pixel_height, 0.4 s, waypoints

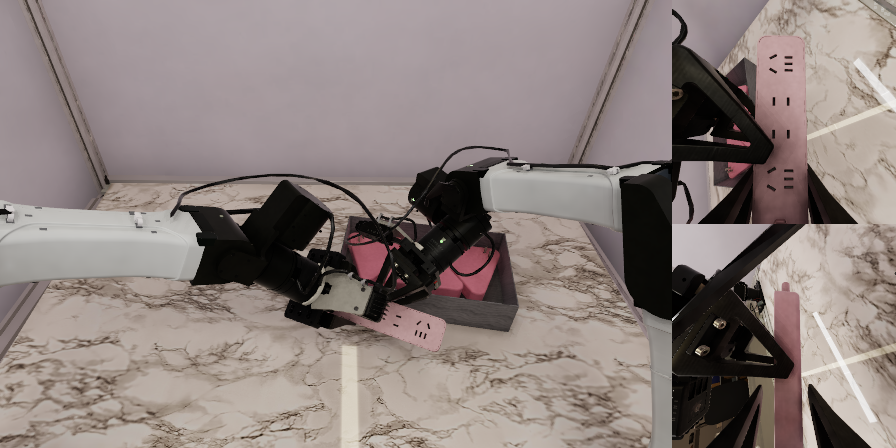R 68 494 421, -75 50 -44, 27 83 49, 47. L 30 500 419, 67 71 19, -35 54 -77, 45. Camera 632, 1 64 77, 100 -1 0

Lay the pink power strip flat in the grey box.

R379305133497500501501 L354305133500499500455
